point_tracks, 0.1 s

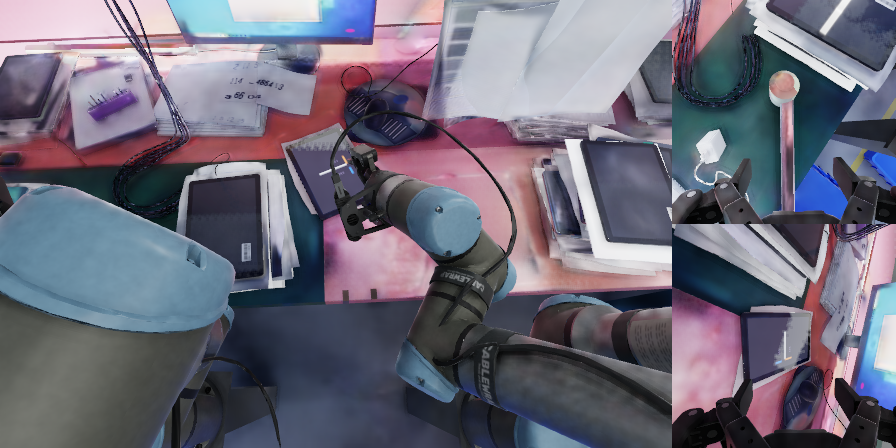R 46 -85 671, -29 -28 92, -32 -87 -37, 88. L -516 47 621, 23 28 93, 63 69 -36, 88. Camera 750, -2 -42 -91
0: (384.4, 192.9, 0.562)
1: (366.7, 205.3, 0.691)
2: (350.7, 155.6, 0.652)
10: (-24.6, 232.8, 0.509)
11: (65.3, 271.1, 0.601)
12: (46.3, 229.0, 0.640)

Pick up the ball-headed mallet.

done
